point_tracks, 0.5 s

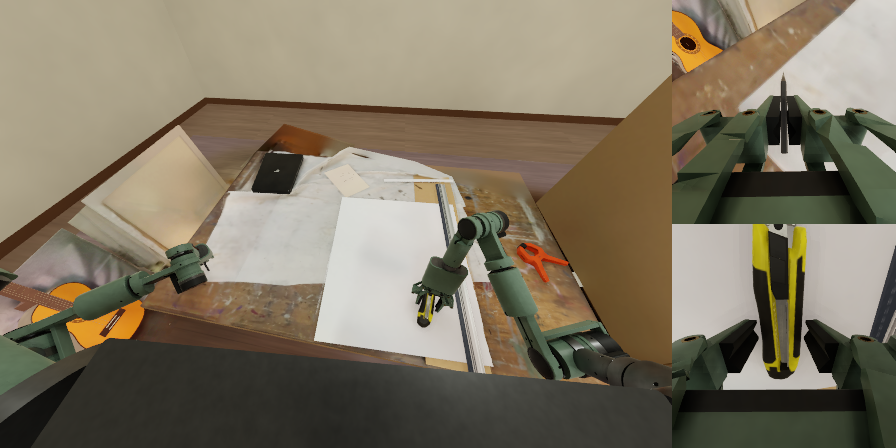R 303 264 755, -4 77 64, 90 30 -30, 50. L -498 139 853, -36 22 91, 74 -52 42, 6. Base. Head 5 50. Camera 778, -3 -65 -76
0: (440.0, 282.0, 0.678)
1: (417.2, 299.7, 0.765)
2: (438.9, 308.3, 0.744)
10: (196.4, 258.5, 0.744)
11: (206.0, 259.2, 0.859)
12: (199.1, 263.3, 0.848)
base: (0.000, 0.000, 0.000)
head: (0.087, 0.873)

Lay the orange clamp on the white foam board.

0: (441.0, 280.8, 0.670)
1: (417.1, 298.6, 0.759)
2: (441.2, 307.9, 0.735)
10: (198.9, 255.8, 0.749)
11: (208.2, 256.9, 0.863)
12: (202.5, 260.1, 0.854)
head: (0.085, 0.871)
